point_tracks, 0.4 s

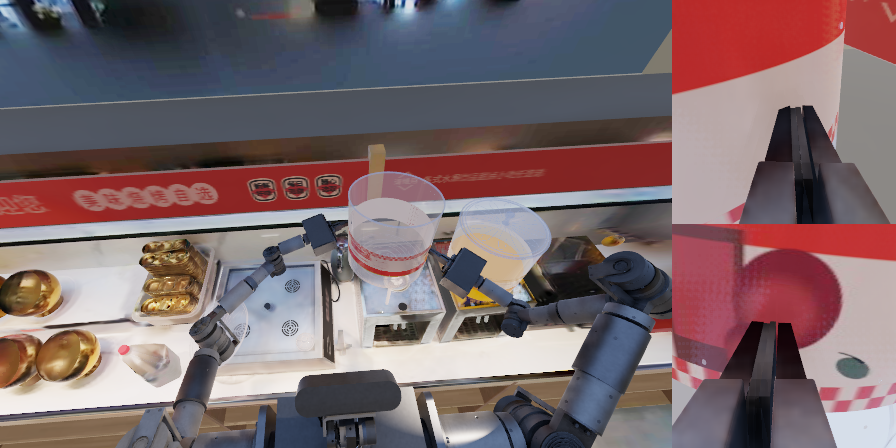R 320 93 997, -77 -54 34, -63 57 -53, 0. L 44 -5 1102, 92 -37 12, -35 -65 67, 0. Camera 1380, -3 -68 -73
0: (465.0, 273.1, 0.957)
1: (433.3, 250.0, 1.002)
2: (430.6, 253.7, 0.992)
10: (317.6, 234.6, 1.088)
11: (346.9, 220.8, 1.109)
12: (348.9, 224.4, 1.095)

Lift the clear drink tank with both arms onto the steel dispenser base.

0: (470.5, 274.7, 0.950)
1: (439.4, 250.1, 0.996)
2: (436.3, 253.8, 0.987)
10: (325.2, 236.5, 1.084)
11: (353.8, 221.2, 1.105)
12: (356.1, 224.8, 1.092)
